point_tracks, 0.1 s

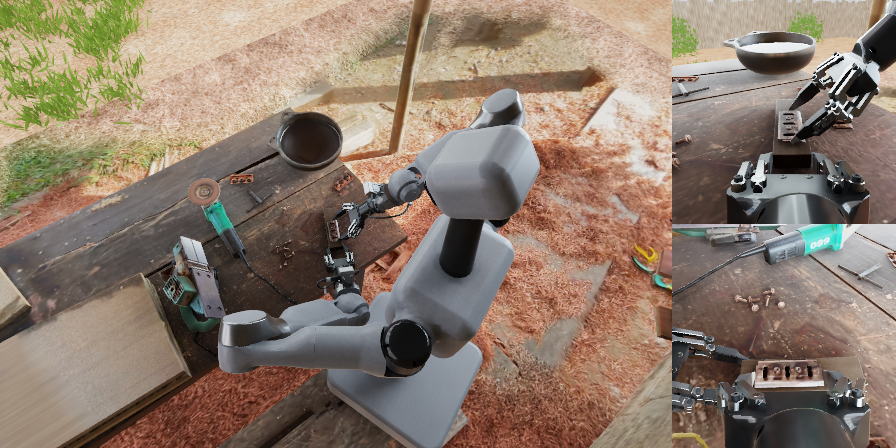R -3 20 1382, -71 46 54, -16 -84 51, 83. L 0 75 1370, -14 -57 81, 99 -13 9, 46. Camera 1228, 1 -51 -86
0: (361.4, 212.9, 1.318)
1: (337.7, 242.9, 1.356)
2: (332.8, 217.1, 1.409)
10: (341.6, 269.9, 1.273)
11: (345.8, 245.0, 1.373)
12: (326.3, 247.6, 1.368)

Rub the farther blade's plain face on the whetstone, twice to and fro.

0: (360.5, 209.6, 1.324)
1: (336.6, 238.4, 1.365)
2: (332.3, 214.3, 1.414)
10: (341.5, 269.9, 1.273)
11: (339.1, 245.9, 1.371)
12: (333.1, 246.7, 1.370)
